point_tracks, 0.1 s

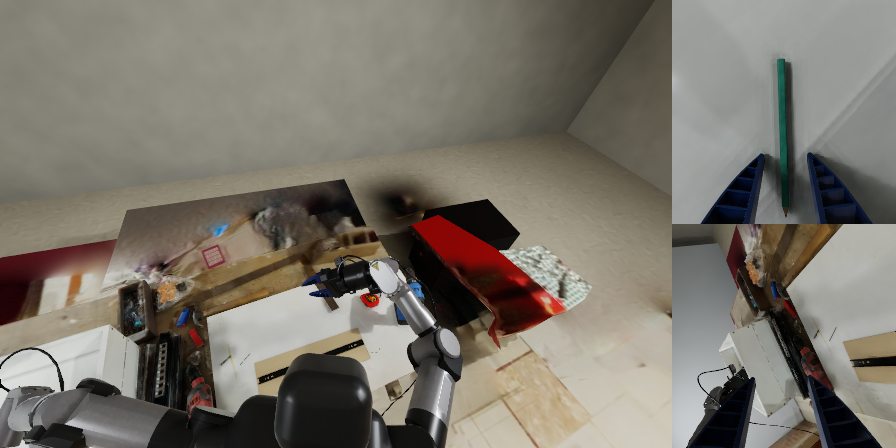R -96 231 992, -85 31 42, 49 73 47, 44. L -884 613 904, -37 52 77, 42 -65 63, 36. Camera 1229, 3 -69 -73
0: (337.9, 282.5, 0.942)
1: (303.5, 284.2, 0.977)
2: (313.4, 295.6, 1.007)
10: (42.7, 416.4, 0.811)
11: (67.8, 406.8, 0.921)
12: (49.6, 425.7, 0.886)

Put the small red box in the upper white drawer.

0: (337.9, 282.6, 0.942)
1: (303.4, 284.2, 0.977)
2: (313.5, 295.8, 1.007)
10: (38.2, 415.1, 0.799)
11: (64.5, 405.3, 0.910)
12: (45.4, 424.9, 0.874)
